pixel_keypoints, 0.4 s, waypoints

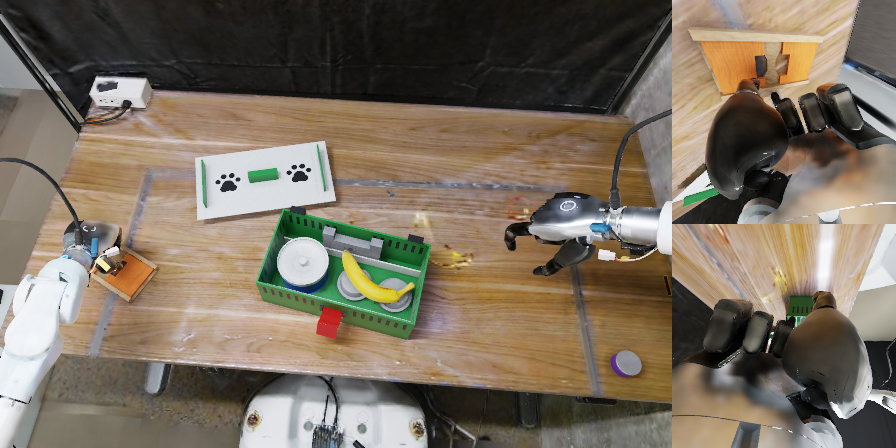R 336 59 856, -13 54 83, 60 71 -37, 45, tips -31 -134 241, -29 -189 242, -7 -144 142, 13 -146 137, 32 -150 128. L -477 71 1063, -14 43 89, -30 -88 38, 26, tips -33 151 231, -33 185 232, -12 153 144, 5 159 133, 24 162 123. Camera 1038, 0 -46 -89

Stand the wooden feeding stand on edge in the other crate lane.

R725495500675528501705573499t500500500i500501500 L270500497281520495277546496t500500500i500500500
